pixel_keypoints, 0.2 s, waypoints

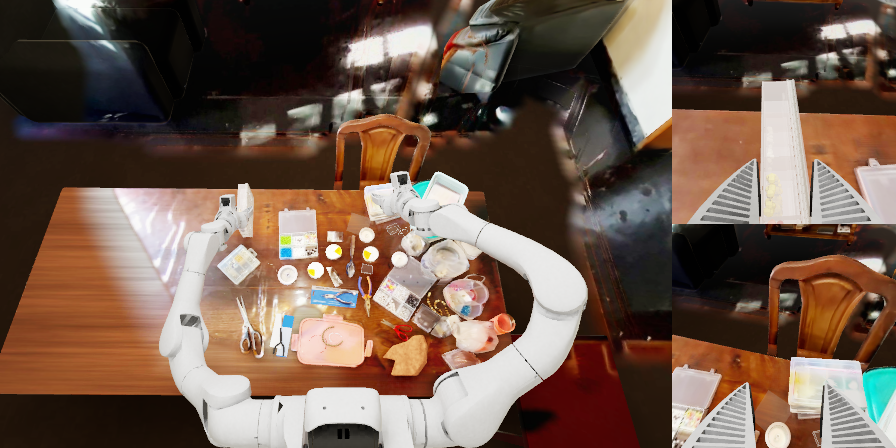R 162 -101 1231, -19 -24 95, 97 -21 14, 68. L -367 -59 1448, 3 -29 96, 100 -1 -4, 50. Camera 1415, 1 -42 -91

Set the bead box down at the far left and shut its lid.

R560465500534459499561452501 L399491504415479504401479503
